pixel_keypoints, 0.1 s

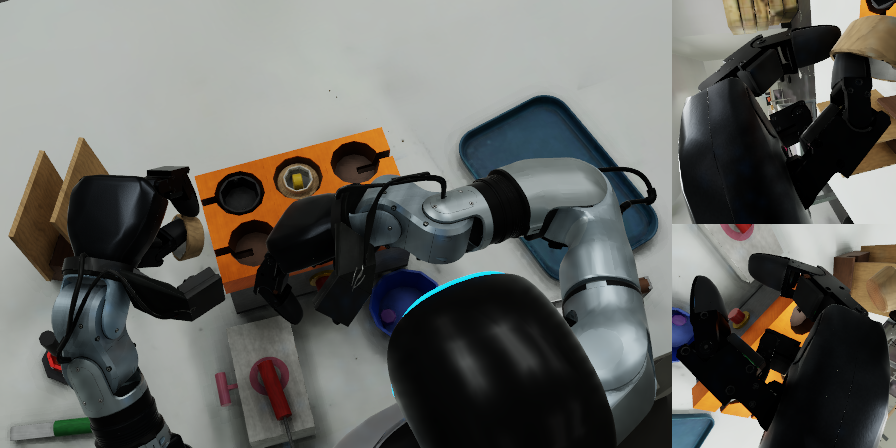R -20 90 847, 13 76 63, -98 0 19, 30, tips 12 67 132, 12 102 132, -36 41 63. L -152 -8 835, 33 -3 94, -25 96 12, 2, tips 7 -85 125, 7 -89 125, -41 -45 60. Camera 950, 0 -43 -90

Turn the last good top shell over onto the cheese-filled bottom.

R499440488537598475479584486t500499500i500501500 L287495494354496495357470495t500500500i500500500
